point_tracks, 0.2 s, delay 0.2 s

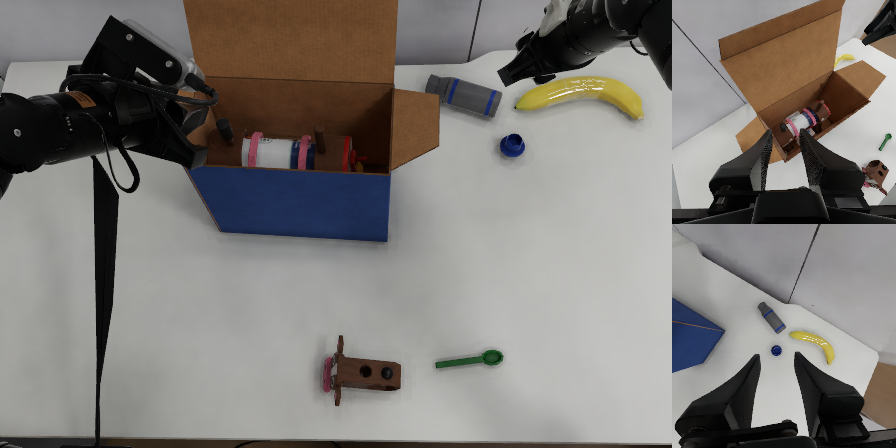R 237 -198 753, -12 -2 99, 86 -50 10, 42. L -161 -124 674, 44 -27 86, 81 54 -24, 35. Camera 851, -5 -40 -92
0: (592.1, 25.7, 0.634)
1: (516.7, 67.4, 0.750)
2: (560.8, 42.1, 0.756)
10: (95.1, 120.7, 0.571)
11: (202.3, 118.4, 0.667)
12: (162.8, 92.3, 0.681)

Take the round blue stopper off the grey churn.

0: (579.0, 61.5, 0.693)
1: (512.1, 104.2, 0.807)
2: (553.6, 81.9, 0.816)
10: (98.4, 127.5, 0.576)
11: (204.1, 129.3, 0.673)
12: (165.0, 102.6, 0.688)
